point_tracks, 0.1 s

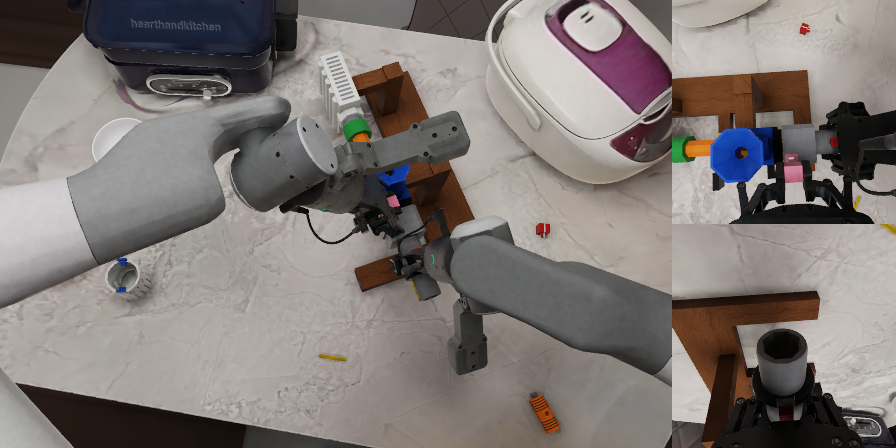R 114 48 789, -14 3 99, -94 30 -14, 34. L 70 -26 711, 47 10 88, 33 90 -28, 16. Camera 949, 0 -31 -95
0: (441.2, 259.1, 0.670)
1: (431.0, 251.0, 0.793)
2: (396.9, 262.5, 0.785)
10: (348.0, 190.6, 0.606)
11: (394.3, 216.4, 0.706)
12: (384.5, 192.2, 0.716)

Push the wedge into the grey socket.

0: (441.2, 259.1, 0.670)
1: (420.3, 254.6, 0.791)
2: (407.7, 258.8, 0.788)
10: (347.9, 193.1, 0.612)
11: (391.5, 213.3, 0.714)
12: (386.1, 199.8, 0.720)
